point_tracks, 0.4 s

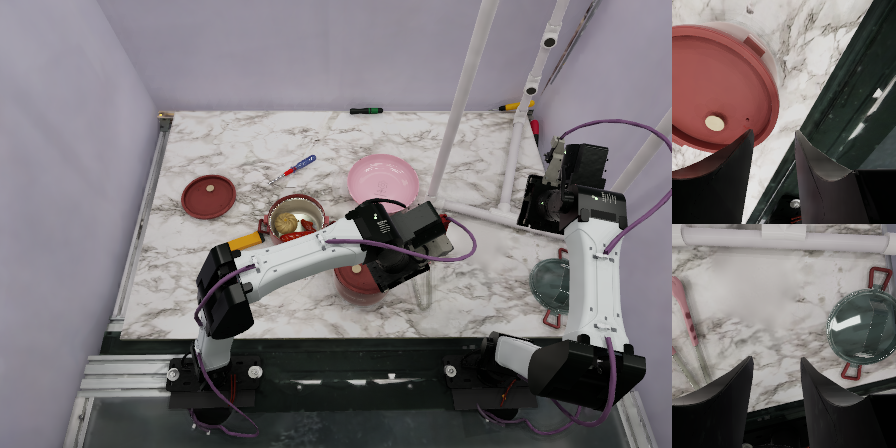R 405 -6 870, 12 -6 99, 97 21 -11, 39. L 102 113 860, 29 34 89, 40 81 -44, 33. Camera 972, 1 -49 -87
0: (553.2, 224.9, 0.752)
1: (516.2, 218.2, 0.874)
2: (545.3, 224.1, 0.867)
10: (373.2, 263.9, 0.753)
11: (391.2, 290.2, 0.849)
12: (379.7, 268.1, 0.872)

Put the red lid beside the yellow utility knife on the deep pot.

0: (553.3, 224.9, 0.751)
1: (516.5, 218.4, 0.873)
2: (545.0, 224.1, 0.867)
10: (371.1, 272.0, 0.789)
11: (389.4, 296.5, 0.884)
12: (378.2, 274.7, 0.908)
